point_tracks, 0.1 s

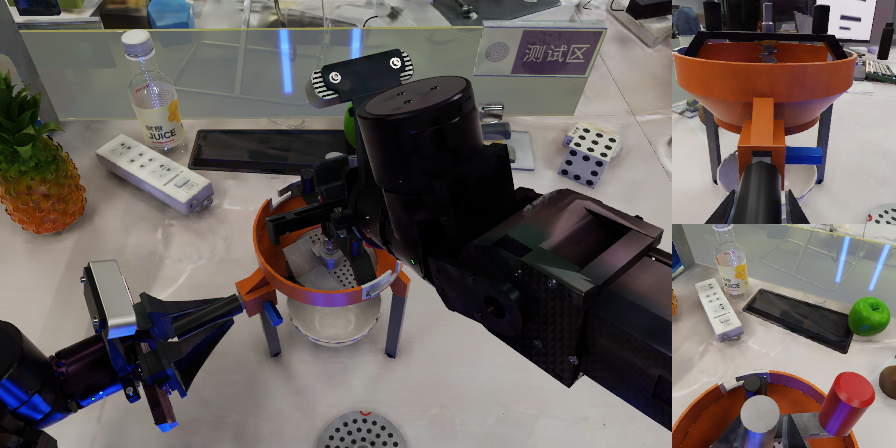R 5 -44 487, -36 -31 88, 92 -28 27, 17. L -115 89 552, 88 -39 28, 48 67 -57, 20. Camera 604, 0 -65 -76
0: (406.0, 215.0, 0.381)
1: (321.4, 178.8, 0.482)
2: (361.2, 167.8, 0.492)
10: (95.6, 371.1, 0.518)
11: (225.6, 330.9, 0.540)
12: (210.8, 299.4, 0.563)

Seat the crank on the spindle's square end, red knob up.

0: (406.3, 217.3, 0.383)
1: (330.8, 179.0, 0.486)
2: (351.9, 172.9, 0.491)
10: (95.6, 371.2, 0.518)
11: (221.7, 322.7, 0.546)
12: (214.4, 307.1, 0.557)
